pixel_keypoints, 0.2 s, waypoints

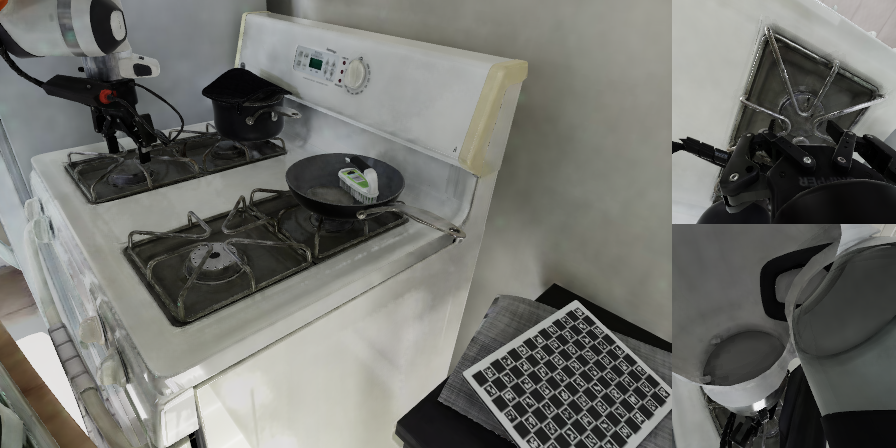R -436 -139 906, -4 85 52, -89 -27 37, 88. Camera 403, 4 -85 -53

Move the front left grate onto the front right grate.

R284320501316413503279397502
